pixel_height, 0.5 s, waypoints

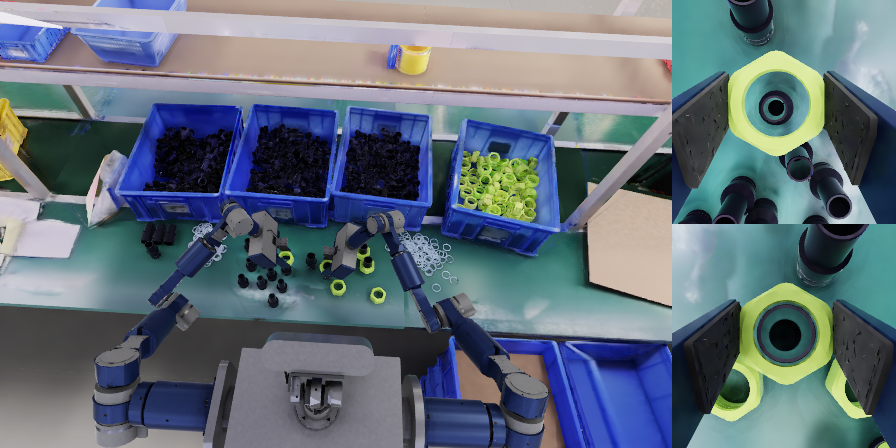R 2 1174 605, -41 91 6, 14 0 99, 47. L -133 1140 615, 40 91 2, 3 1 -100, 47. Camera 1246, 2 84 55, 100 -3 0

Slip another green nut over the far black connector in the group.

R327266072500500500494 L285258098500499500495
